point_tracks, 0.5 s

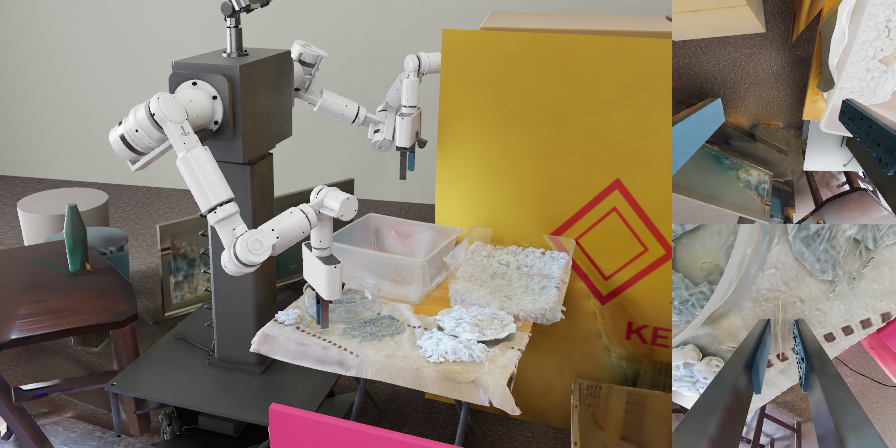R -33 236 1876, 0 94 34, 39 32 -86, 17. L 214 -160 2317, -1 94 34, -32 32 -89, 94. Camera 890, 0 -94 -34
0: (322.1, 276.0, 1.834)
1: (319.4, 317.9, 1.892)
2: (325.2, 324.4, 1.859)
10: (408.8, 131.6, 2.276)
11: (402.6, 175.8, 2.266)
12: (411.5, 165.9, 2.368)

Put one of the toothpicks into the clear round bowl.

0: (322.2, 280.1, 1.838)
1: (319.5, 321.8, 1.896)
2: (325.4, 328.5, 1.863)
10: (408.7, 131.6, 2.276)
11: (402.5, 175.8, 2.266)
12: (411.5, 165.9, 2.368)
